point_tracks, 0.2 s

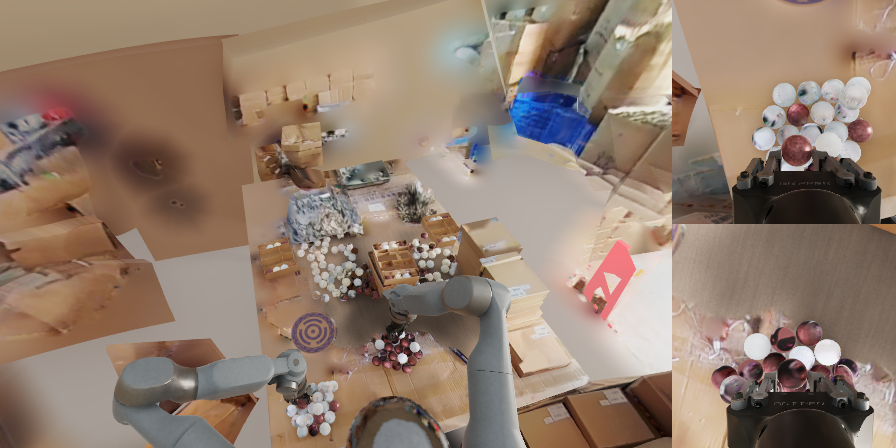R 235 460 1283, 3 71 71, 86 -38 34, 36. L -117 616 1097, 5 71 71, 100 -5 -3, 36. Camera 1310, -2 -71 -71
0: (397.5, 323.7, 1.198)
1: (388.7, 341.6, 1.274)
2: (399.8, 334.6, 1.293)
10: (297.2, 391.2, 1.013)
11: (310.2, 402.6, 1.097)
12: (294.0, 403.2, 1.098)

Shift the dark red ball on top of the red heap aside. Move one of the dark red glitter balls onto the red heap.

0: (396.4, 321.9, 1.199)
1: (388.6, 339.2, 1.276)
2: (397.5, 333.6, 1.292)
10: (301.3, 389.0, 1.014)
11: (312.9, 400.6, 1.098)
12: (299.9, 401.2, 1.100)
